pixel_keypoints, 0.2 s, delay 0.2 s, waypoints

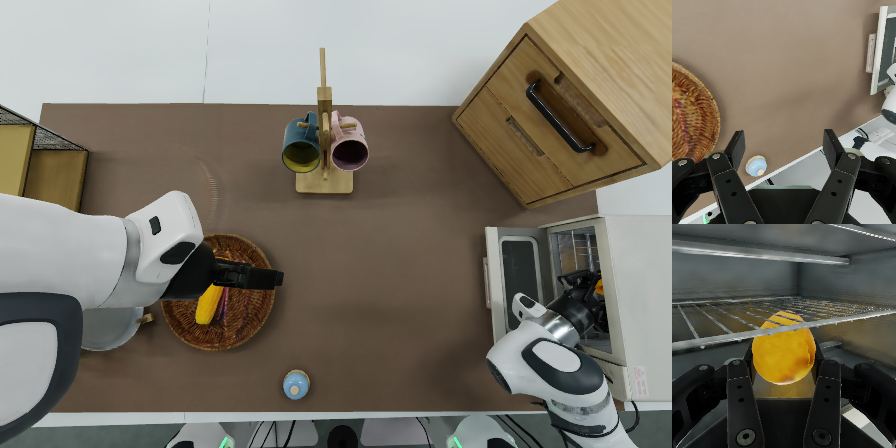R 607 129 618, 84 -51 18, -53 -84 13, 47. L -122 84 452, 48 22 85, 86 5 -50, 75. Camera 758, 1 -16 -99

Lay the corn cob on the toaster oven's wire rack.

R725644492775623493749573497 L358567501447583502406572498
